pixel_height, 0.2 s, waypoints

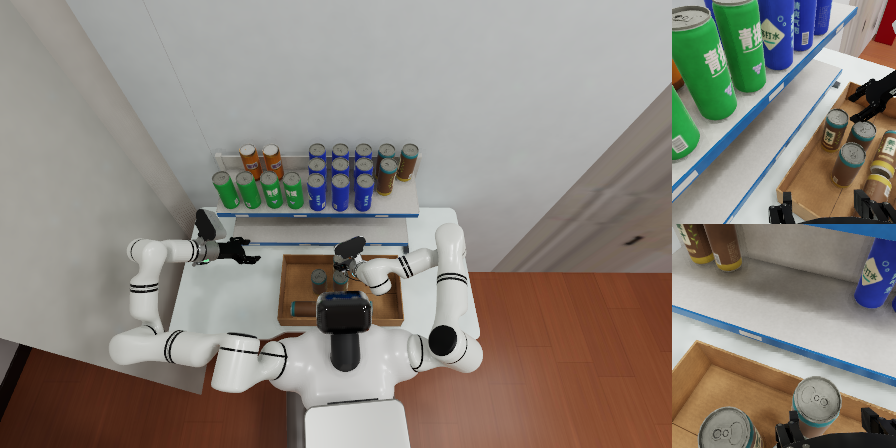R 35 1136 524, -22 82 53, 92 -1 40, 62. L -265 973 486, 55 74 38, 57 0 -82, 61. Camera 1319, 0 86 51, 100 0 0

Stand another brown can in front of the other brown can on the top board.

R346263178500499501501 L251250347500500500501
